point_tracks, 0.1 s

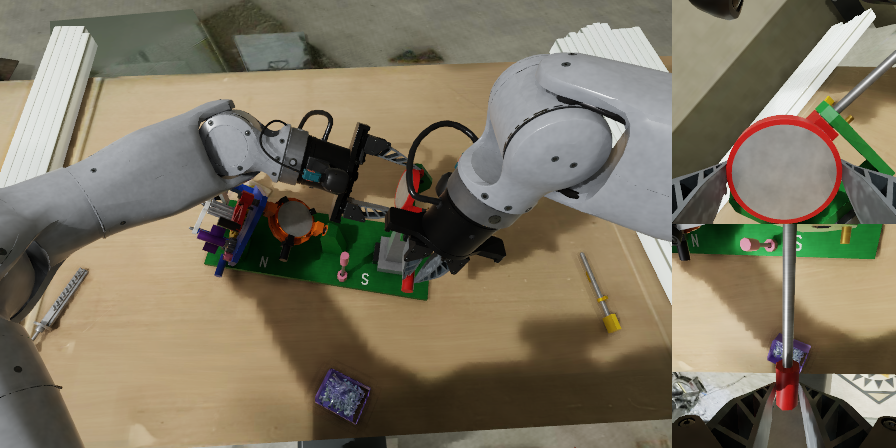R 98 66 519, -30 61 73, 95 26 17, 14. L 100 -51 590, 96 23 17, -28 91 31, 65. Camera 757, 0 -46 -89
0: (461.1, 216.6, 0.432)
1: (400.1, 272.3, 0.516)
2: (424.3, 278.6, 0.522)
10: (325.5, 167.7, 0.570)
11: (395.4, 215.7, 0.603)
12: (414.6, 160.7, 0.577)

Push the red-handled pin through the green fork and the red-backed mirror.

0: (460.5, 213.4, 0.433)
1: (404.8, 270.6, 0.519)
2: (419.1, 274.3, 0.522)
10: (325.6, 167.4, 0.570)
11: (399.9, 202.8, 0.597)
12: (410.0, 174.0, 0.583)
